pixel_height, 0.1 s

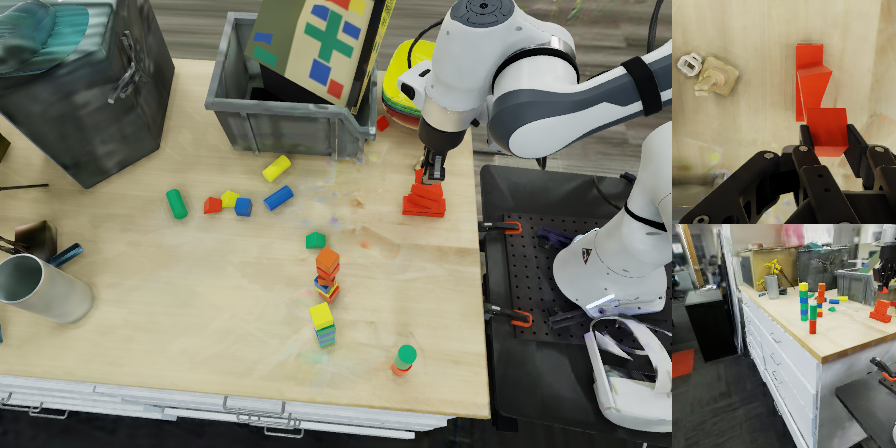R 169 682 457, 0 100 0, -10 0 -99, 29. Camera 824, 0 89 46, 100 0 0

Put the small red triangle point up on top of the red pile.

R437175131500491500471
